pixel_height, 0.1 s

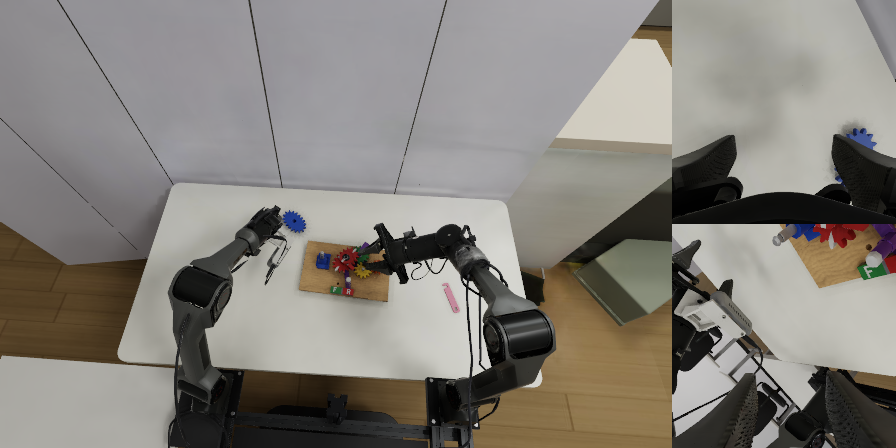R 90 873 390, -79 61 8, 44 65 -62, 38. L -212 997 524, -24 91 35, 51 -19 84, 84. Camera 1091, 1 87 49, 100 -1 0

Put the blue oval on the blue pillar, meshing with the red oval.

R367259222499500502501 L264231083496519515501
